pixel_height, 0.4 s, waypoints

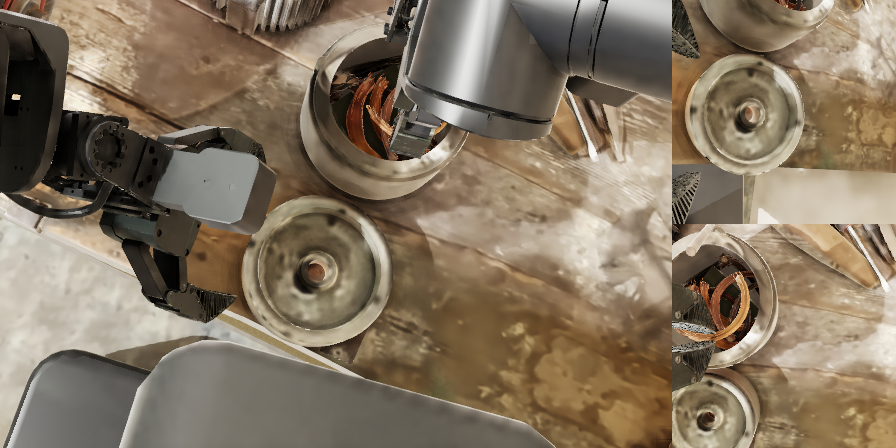R 184 713 223, 5 100 -7, -22 -6 -97, 7. L 65 782 127, 60 79 -14, -27 4 -96, 94. Camera 840, 17 97 19, 99 -17 0

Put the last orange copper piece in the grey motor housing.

R397123125499500501493 L254256051496491496500
